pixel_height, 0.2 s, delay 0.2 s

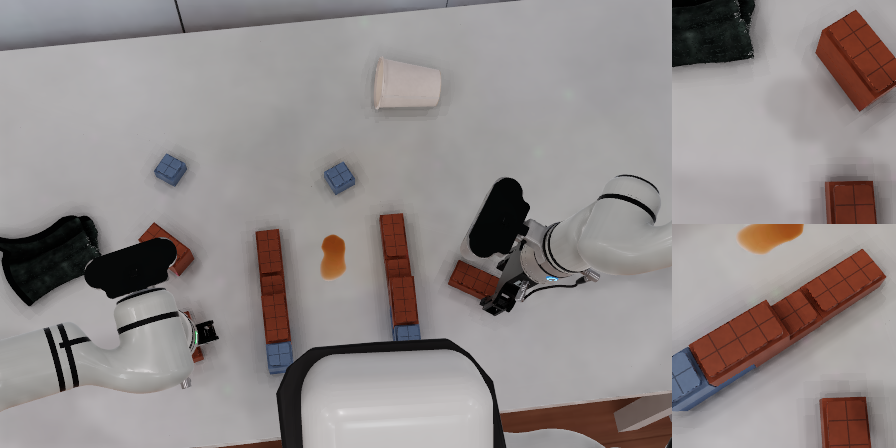R 210 1124 340, -18 98 9, 44 0 90, 46. L -192 1123 262, -7 98 20, 94 0 33, 46. Camera 1162, 0 94 35, 100 0 0

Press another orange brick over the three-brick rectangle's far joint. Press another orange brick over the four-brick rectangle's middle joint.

R491284028500500500501 L184342029500500500501
